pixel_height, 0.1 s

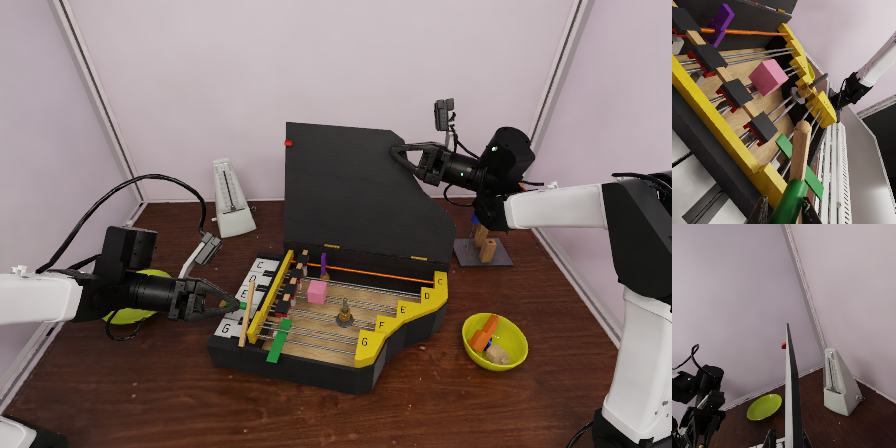R 111 308 605, -94 -19 27, 19 33 92, 12. L -181 485 392, 95 29 5, 25 -68 -69, 20. Camera 630, 0 62 78, 100 1 0

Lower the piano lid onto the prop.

R397151323500500500499 L229305151524498495494
